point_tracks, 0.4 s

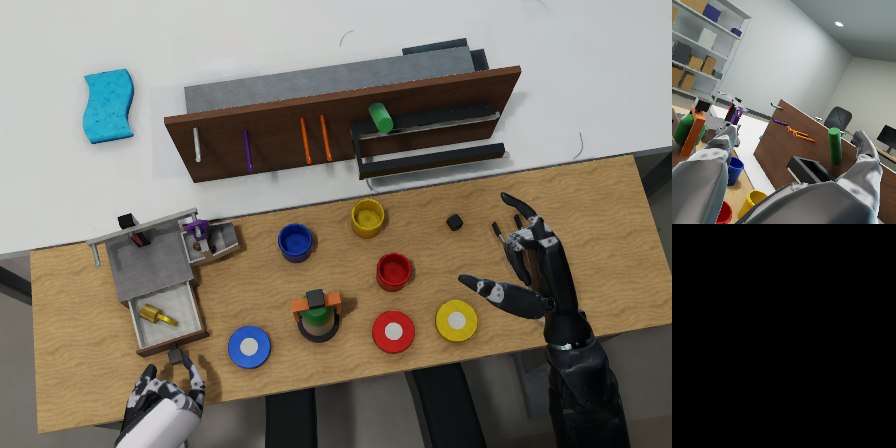R 172 25 851, -93 -33 -15, 35 -92 -18, 92, tips 6 75 176, 8 181 181, -6 95 121, -25 98 124, -43 98 120. L -213 181 933, -22 -72 65, 96 -26 4, 34, tips 4 113 164, 5 171 168, 14 112 108, 34 115 106, 51 120 104. Camera 1021, 0 -31 -95
0: (576.5, 278.6, 0.868)
1: (465.9, 289.3, 0.860)
2: (503.7, 200.6, 0.841)
3: (0.006, 0.075, 0.176)
4: (0.008, 0.181, 0.181)
5: (-0.006, 0.095, 0.121)
6: (-0.025, 0.098, 0.124)
7: (-0.043, 0.098, 0.120)
10: (175.1, 455.0, 0.854)
11: (188.3, 361.2, 0.934)
12: (146.9, 372.7, 0.932)
13: (0.004, 0.113, 0.164)
14: (0.005, 0.171, 0.168)
15: (0.014, 0.112, 0.108)
16: (0.034, 0.115, 0.106)
17: (0.051, 0.120, 0.104)

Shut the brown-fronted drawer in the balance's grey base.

10: (172.1, 459.1, 0.875)
11: (191.7, 364.5, 0.950)
12: (145.1, 373.4, 0.946)
13: (0.004, 0.113, 0.163)
14: (0.005, 0.170, 0.168)
